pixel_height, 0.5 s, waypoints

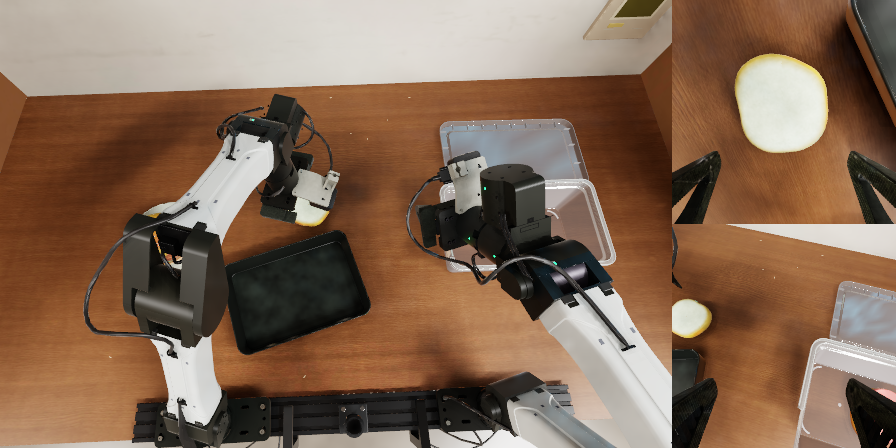R 179 579 264, -21 71 67, 95 0 30, 91. L -89 710 341, 11 99 8, -25 11 -96, 92. Camera 789, -1 93 37, 100 1 0

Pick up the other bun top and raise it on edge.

R445204209500500500501 L302205028495504502501
